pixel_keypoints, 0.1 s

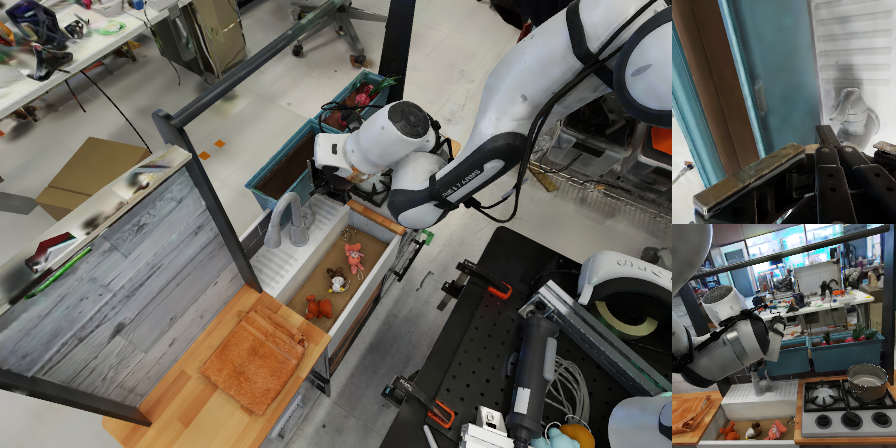R -49 -77 875, -49 25 84, 62 77 13, 0. Camera 841, 0 -54 -84

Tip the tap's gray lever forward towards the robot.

R497430533471453529474459528
